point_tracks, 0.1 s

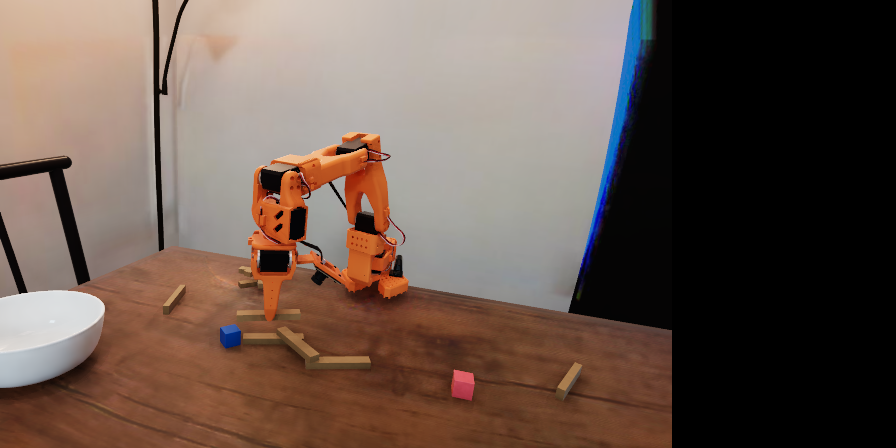R -76 102 490, -9 96 25, -18 -27 95, 11. Camera 275, 8 -97 -24
0: (275.2, 211.1, 0.459)
1: (270.6, 318.3, 0.475)
2: (269.6, 305.7, 0.505)

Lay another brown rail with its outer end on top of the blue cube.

0: (265.2, 212.4, 0.472)
1: (260.4, 314.6, 0.492)
2: (260.6, 306.9, 0.511)
